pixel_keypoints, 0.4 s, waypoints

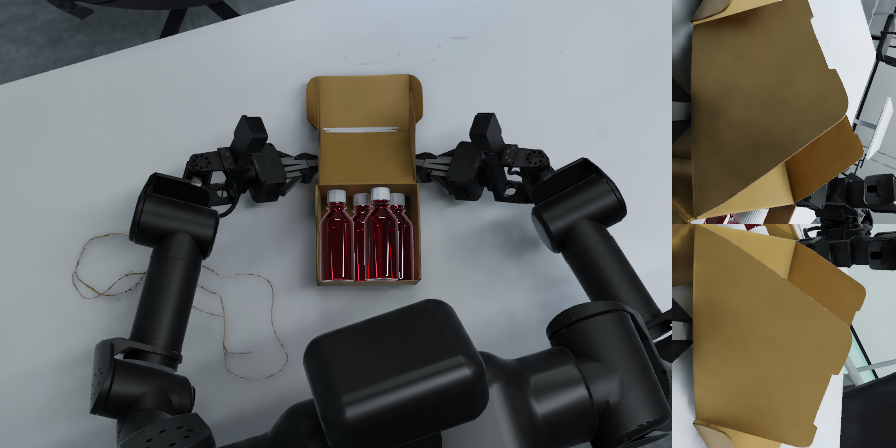R 126 -95 1384, -89 -11 45, 33 -83 46, 0. L -29 -94 1383, 89 -13 45, 35 83 -44, 0. Camera 1382, 0 -16 -99

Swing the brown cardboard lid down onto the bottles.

R642400492570402490572386488 L418406492489404491485389490
